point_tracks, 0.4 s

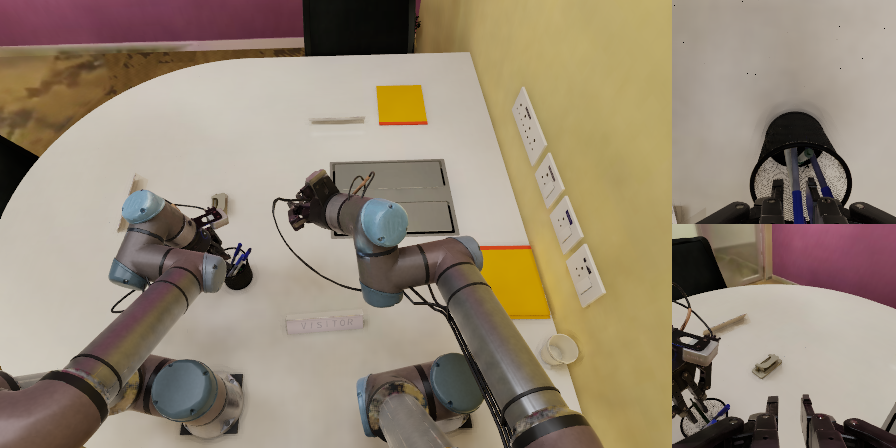R -88 -47 912, -57 -15 81, 69 -62 37, 20. L -295 99 1076, 34 44 83, -19 -83 52, 21. Camera 1080, -2 -53 -85
0: (326.3, 209.5, 0.815)
1: (290.7, 208.6, 0.904)
2: (303.7, 197.8, 0.919)
10: (197.4, 243.2, 0.976)
11: (225.3, 254.5, 1.087)
12: (226.1, 268.0, 1.066)

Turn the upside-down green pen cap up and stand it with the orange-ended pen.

0: (326.3, 209.5, 0.815)
1: (290.7, 208.6, 0.904)
2: (303.8, 197.8, 0.919)
10: (190.8, 233.0, 0.933)
11: (223.1, 245.4, 1.041)
12: (218.2, 260.1, 1.025)
